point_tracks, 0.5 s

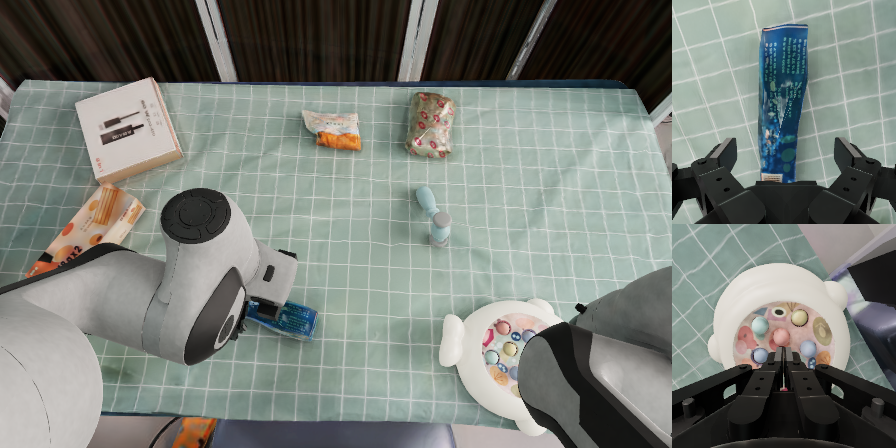R 329 195 713, -1 40 92, -61 72 -32, 1. L -140 123 779, 0 41 91, -27 88 -39, 85. Camera 865, 0 -40 -91
0: (597.6, 340.6, 0.603)
1: (559.9, 348.9, 0.716)
2: (553.3, 360.5, 0.709)
10: (235.9, 277.3, 0.669)
11: (238.6, 330.8, 0.758)
12: (260.7, 270.2, 0.799)

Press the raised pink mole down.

0: (596.9, 340.8, 0.611)
1: (559.9, 349.4, 0.724)
2: (553.2, 360.1, 0.718)
10: (241.2, 276.2, 0.680)
11: (243.0, 329.0, 0.769)
12: (265.3, 269.5, 0.810)
